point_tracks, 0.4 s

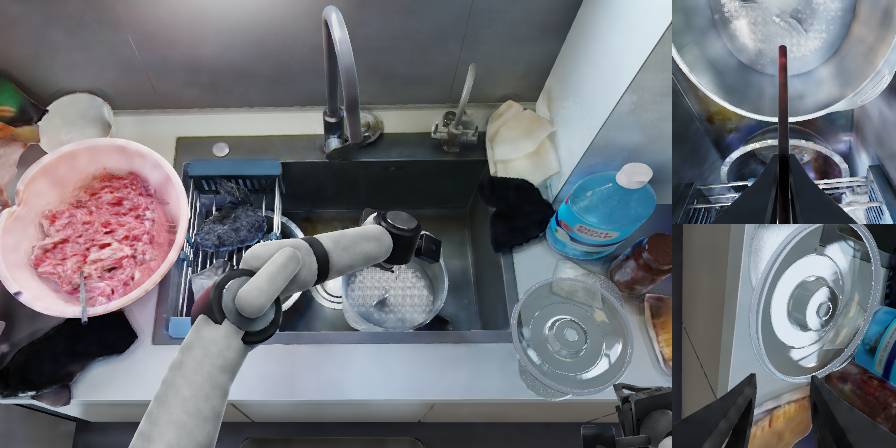R 435 265 928, -10 -18 98, -19 -96 -20, 33. L 59 58 1122, -15 38 91, -17 90 -40, 6. Camera 1287, -2 -41 -91
0: (673.3, 440.1, 0.811)
1: (624.3, 414.5, 0.933)
2: (620.9, 382.5, 0.923)
10: (382.8, 231.5, 1.012)
11: (367.2, 262.1, 1.116)
12: (369.3, 249.0, 1.127)

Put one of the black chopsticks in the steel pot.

0: (673.3, 440.2, 0.811)
1: (624.3, 414.8, 0.934)
2: (620.9, 382.2, 0.923)
10: (392.9, 235.4, 1.030)
11: (377.3, 264.4, 1.135)
12: (378.9, 254.5, 1.144)
